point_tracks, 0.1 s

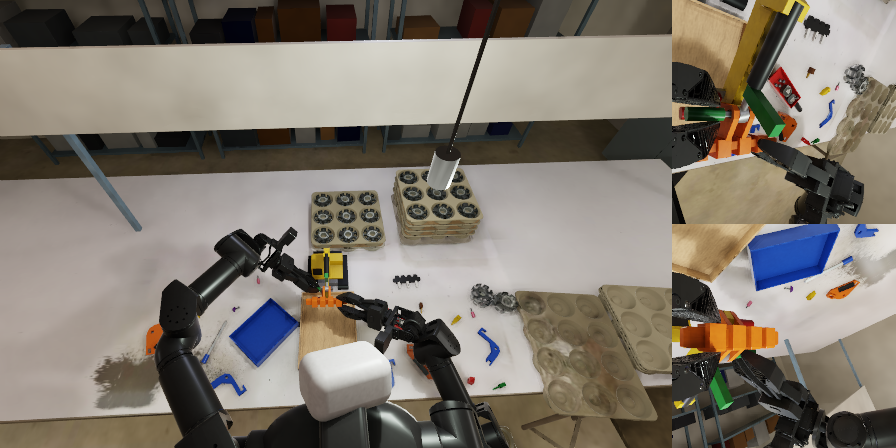R 11 261 1095, -88 -19 44, -2 -90 -43, 28. L -68 221 1121, 78 57 27, 2 41 -91, 14. Camera 1258, 0 -64 -77
0: (372.3, 312.7, 1.042)
1: (339.4, 307.3, 1.105)
2: (339.2, 295.9, 1.085)
10: (287.6, 269.9, 1.088)
11: (316.0, 291.2, 1.105)
12: (316.3, 285.4, 1.136)

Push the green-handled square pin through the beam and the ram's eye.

0: (372.3, 312.6, 1.042)
1: (339.3, 303.9, 1.099)
2: (339.2, 299.2, 1.091)
10: (289.1, 269.9, 1.087)
11: (317.5, 290.1, 1.110)
12: (317.7, 286.7, 1.128)
